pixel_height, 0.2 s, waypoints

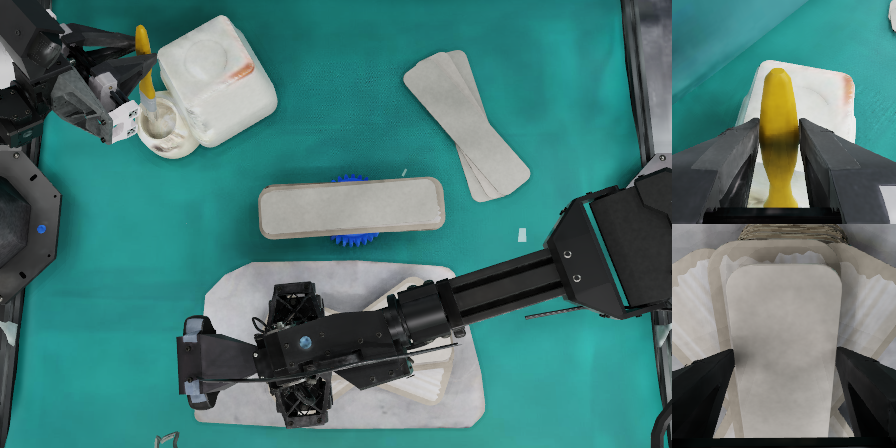R -37 741 -8, 2 100 0, -10 0 99, 55. L -220 614 321, 66 45 61, 68 0 -73, 20. Camera 811, 0 98 20, 100 0 0

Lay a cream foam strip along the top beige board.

R306356062500498500496 L141052197500500500497
